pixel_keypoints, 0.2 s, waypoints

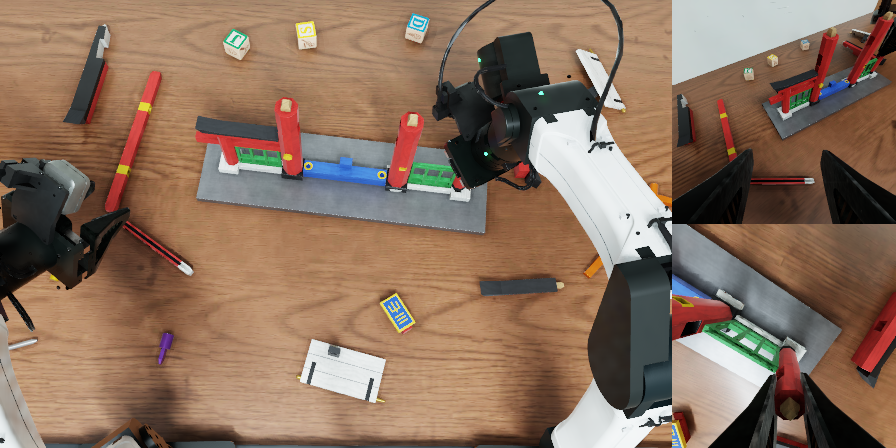R 182 -85 860, -13 10 99, 87 -46 16, 19. L -263 -23 710, 51 -49 71, 80 57 -18, 54. Camera 885, 1 -33 -94

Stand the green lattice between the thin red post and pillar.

R670373501625415500640399499 L176554500292497501247445499
